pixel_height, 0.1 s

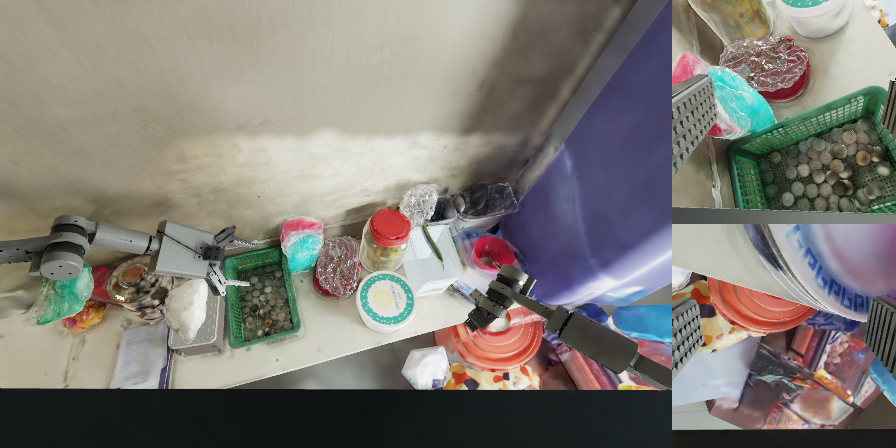R 425 849 319, 41 86 32, 70 -51 50, 78. L -192 644 344, 68 71 18, -6 30 -95, 79. Base. Head 0 54. Camera 943, 0 81 58, 100 -1 0

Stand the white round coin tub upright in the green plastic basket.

R478312096502475489502 L249265299500500500501 B500500500 E500500
